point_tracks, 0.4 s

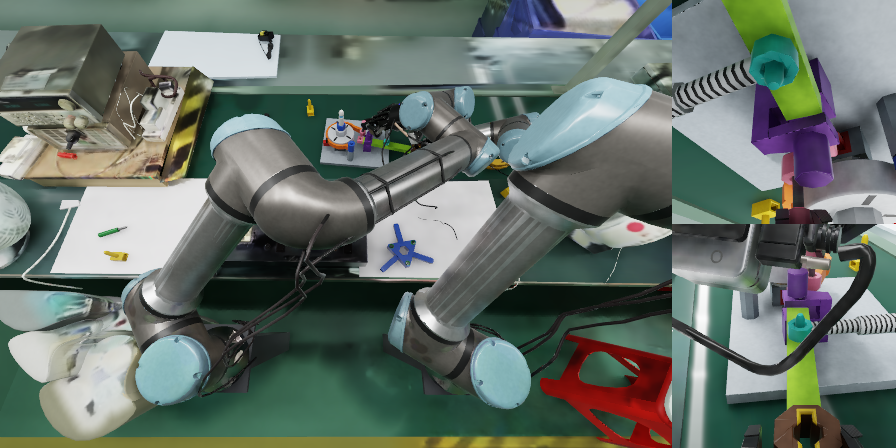R 278 -251 857, -82 4 57, 22 -91 36, 45. L 101 -327 825, -65 -14 75, -54 78 -32, 15. Camera 753, 0 -38 -93
0: (456.2, 142.5, 0.788)
1: (416.7, 158.1, 0.845)
2: (418.6, 142.8, 0.869)
10: (397.3, 117.6, 0.736)
11: (364.1, 127.4, 0.819)
12: (369.4, 120.5, 0.831)

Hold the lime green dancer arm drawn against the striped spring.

0: (456.2, 142.5, 0.788)
1: (416.7, 158.1, 0.845)
2: (418.6, 142.7, 0.869)
10: (396.5, 119.0, 0.731)
11: (364.3, 127.3, 0.817)
12: (367.5, 123.2, 0.824)
